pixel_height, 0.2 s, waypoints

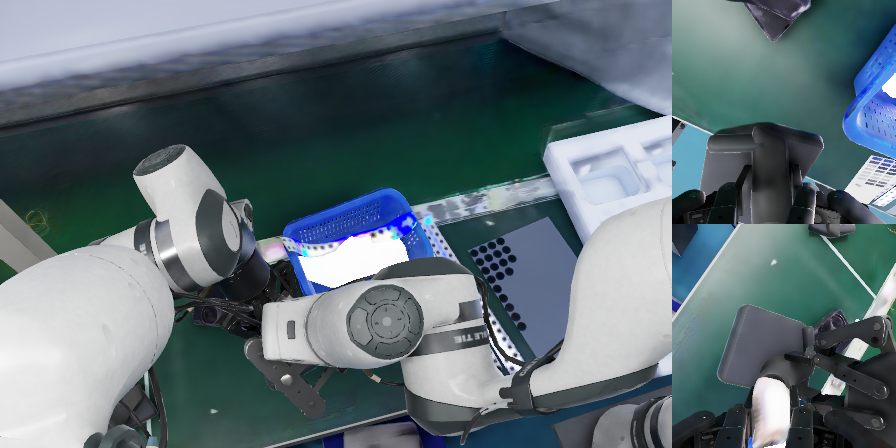R -53 836 252, -29 93 24, -70 -38 60, 29. L -89 886 279, 34 89 -30, 66 0 75, 37. Camera 1045, 0 89 46, 100 0 0

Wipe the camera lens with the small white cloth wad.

R297340208499500500471 L282325161501499500463
